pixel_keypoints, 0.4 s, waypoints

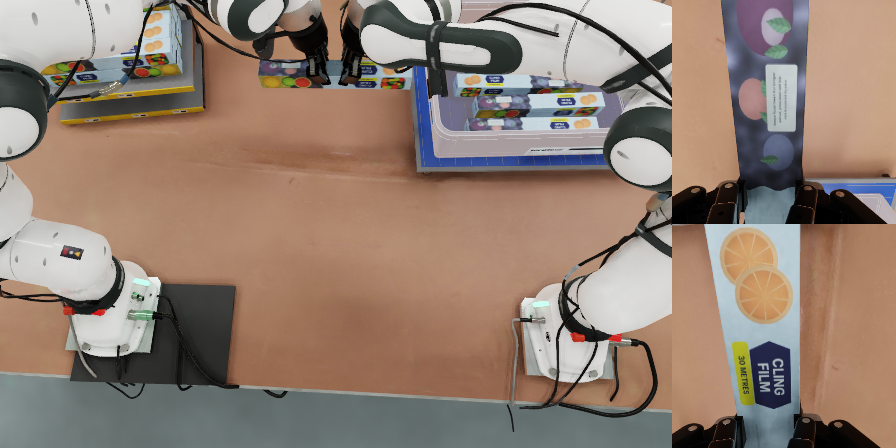R 17 -326 1026, -25 31 92, -3 94 -33, 37. L -22 -328 1027, 25 32 91, 3 -94 33, 37. Camera 1142, 0 -33 -94

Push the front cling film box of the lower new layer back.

R524221500508250506506305493 L473220500490270494490282506
